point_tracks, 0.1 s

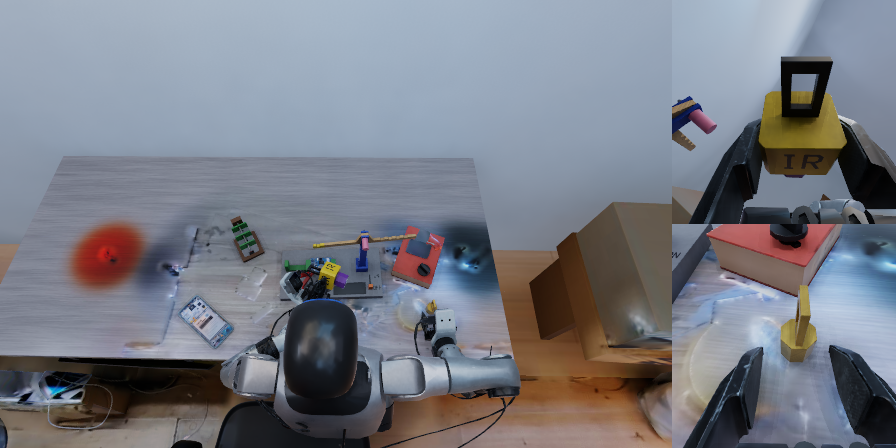R 267 248 1035, -6 -51 86, 100 -8 2, 47. L -16 118 869, 44 -74 -52, -31 41 -86, 46. Camera 1049, -2 -50 -87
0: (446.1, 347.9, 0.932)
1: (420.6, 314.7, 1.035)
2: (444.5, 312.6, 1.036)
10: (308.5, 307.2, 0.931)
11: (324.2, 282.8, 0.841)
12: (333.6, 267.7, 0.897)

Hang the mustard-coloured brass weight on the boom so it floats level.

0: (445.3, 345.5, 0.939)
1: (419.9, 312.7, 1.041)
2: (443.8, 310.6, 1.043)
10: (308.4, 307.1, 0.931)
11: (327.5, 277.5, 0.860)
12: (330.6, 272.6, 0.878)
